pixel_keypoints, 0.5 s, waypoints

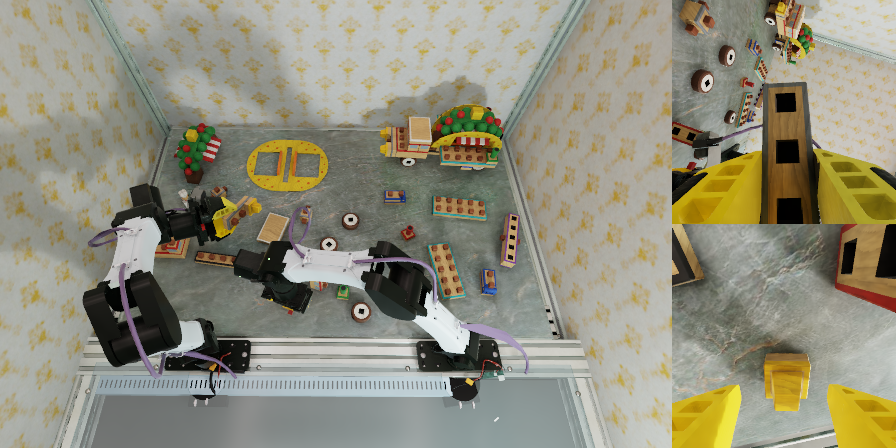R -120 195 945, -1 49 87, 93 32 -17, 58. L -237 -22 849, 90 -24 35, 4 -77 -63, 31. Camera 954, 1 -49 -87

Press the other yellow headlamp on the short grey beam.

R448594519440610518469626515 L343505500397481512398491489
